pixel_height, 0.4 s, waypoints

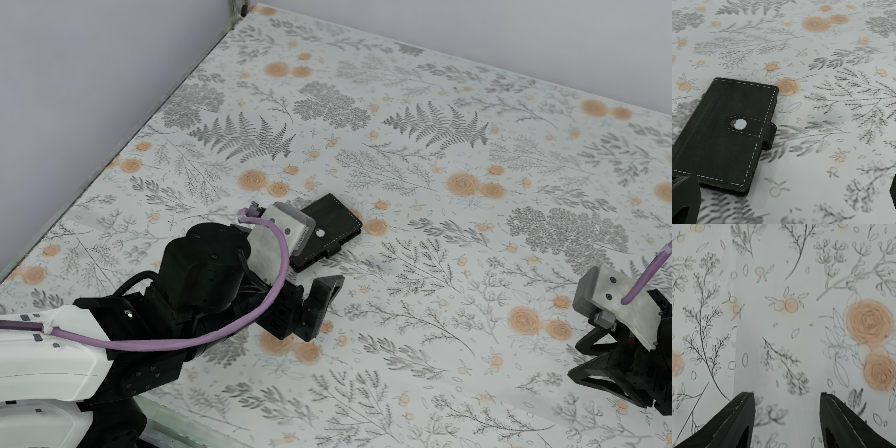R 252 634 322, -58 77 26, 41 1 91, 33. L -37 624 439, 56 43 70, 79 -2 -62, 91. Camera 703, 0 78 62, 100 0 0

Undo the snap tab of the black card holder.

R584362069500500500498 L273254063500524503501
